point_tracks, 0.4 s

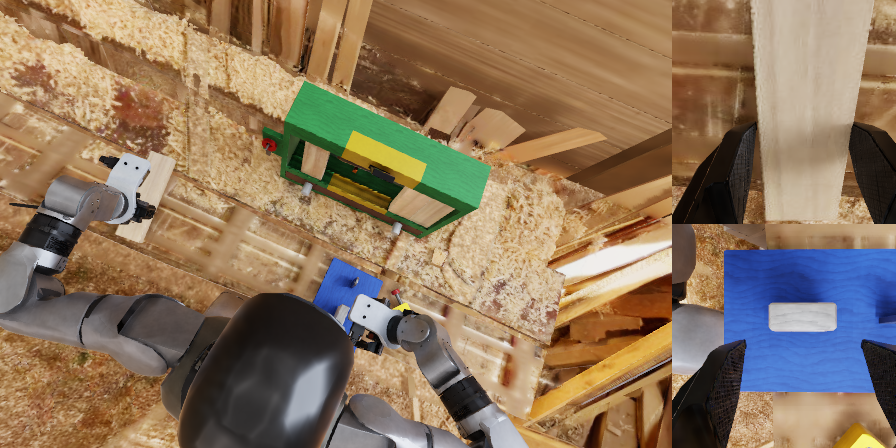R 36 186 765, -63 3 78, 40 -84 36, 63. L -380 -36 771, -10 0 100, 93 35 9, 47. Camera 857, 16 -23 -96
0: (401.6, 332.1, 0.672)
1: (346.0, 341.0, 0.750)
2: (362.6, 301.0, 0.780)
10: (111.9, 202.0, 0.652)
11: (157.5, 211.8, 0.774)
12: (123.7, 199.5, 0.768)

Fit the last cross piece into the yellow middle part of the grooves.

0: (401.7, 332.2, 0.672)
1: (345.9, 341.5, 0.750)
2: (362.8, 300.9, 0.780)
10: (142.6, 227.8, 0.650)
11: (176.5, 215.4, 0.768)
12: (165.6, 211.1, 0.766)
